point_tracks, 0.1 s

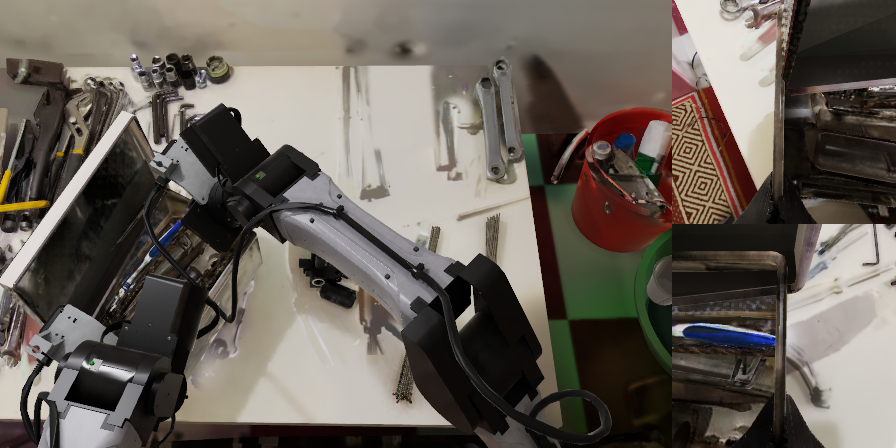R -174 -12 846, -52 13 84, 48 -77 42, 2. L -262 170 736, -53 11 84, 47 -78 41, 2. Camera 855, -3 -46 -89
0: (238.8, 199.9, 0.744)
1: (198.2, 221.6, 0.841)
2: (207.8, 208.6, 0.850)
10: (135.1, 382.1, 0.635)
11: (112.7, 364.0, 0.740)
12: (100.7, 381.0, 0.731)

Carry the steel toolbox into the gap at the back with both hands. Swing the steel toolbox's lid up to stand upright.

0: (238.0, 200.9, 0.745)
1: (198.0, 222.0, 0.842)
2: (206.4, 210.2, 0.850)
10: (135.4, 382.9, 0.637)
11: (112.6, 366.6, 0.742)
12: (101.9, 382.0, 0.733)
